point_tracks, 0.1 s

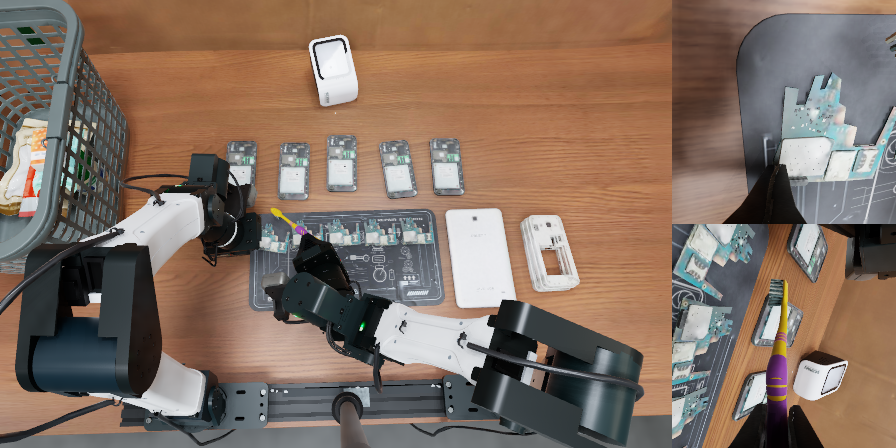R -47 29 718, -33 -62 71, -32 -63 -70, 11. L -160 40 792, 28 26 92, 96 -13 -25, 0. Camera 783, 0 -32 -95
0: (331.0, 291.0, 0.633)
1: (312.5, 245.5, 0.729)
2: (306.0, 234.9, 0.707)
10: (219.5, 229.0, 0.681)
11: (258.0, 243.9, 0.790)
12: (248.6, 245.2, 0.795)

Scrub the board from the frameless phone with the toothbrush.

0: (339.7, 300.4, 0.622)
1: (311.6, 254.1, 0.712)
2: (307.7, 247.2, 0.698)
10: (220.0, 223.2, 0.668)
11: (259.3, 237.2, 0.777)
12: (249.7, 238.4, 0.782)
